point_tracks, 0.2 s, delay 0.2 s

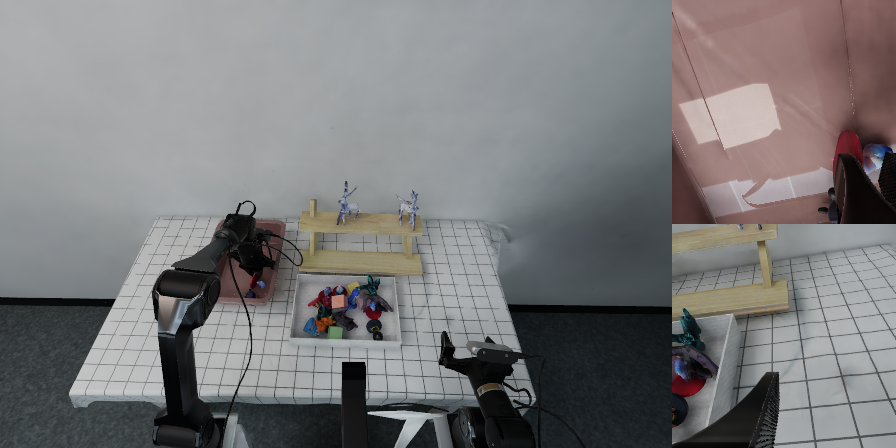R 309 274 739, 3 -45 89, 99 14 4, 100. L -245 149 963, -1 66 75, 96 22 -18, 17. Camera 882, 1 -66 -76
0: (487.3, 386.0, 0.632)
1: (441.9, 336.7, 0.737)
2: (491.2, 342.9, 0.742)
10: (248.8, 249.0, 0.873)
11: (262.0, 273.9, 0.960)
12: (251.0, 270.9, 0.967)

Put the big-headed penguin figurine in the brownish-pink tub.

0: (487.3, 386.0, 0.632)
1: (441.9, 336.7, 0.737)
2: (491.3, 342.9, 0.742)
10: (245.7, 241.6, 0.842)
11: (259.9, 267.0, 0.931)
12: (248.5, 263.9, 0.938)
